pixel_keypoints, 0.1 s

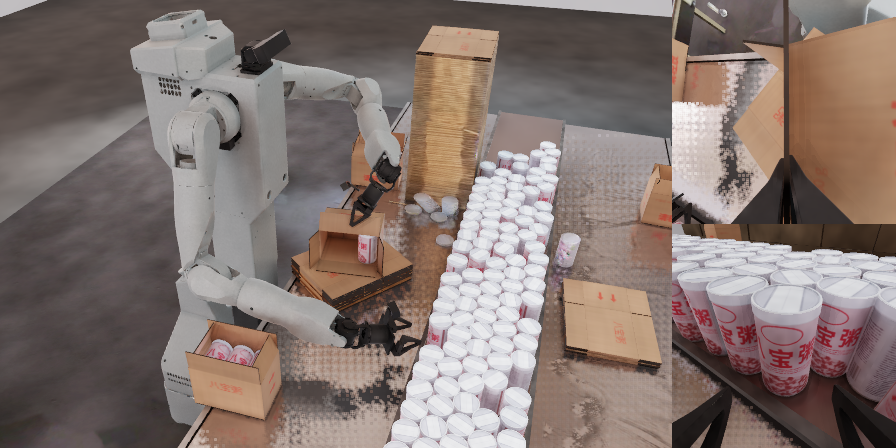R 223 319 1754, 94 5 34, 26 54 -80, 75. L 55 -4 1996, -56 80 22, 17 -15 98, 3. Camera 1353, 0 -83 -56

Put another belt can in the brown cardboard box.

R538664501570646503583682499 L537454500517497498516499502
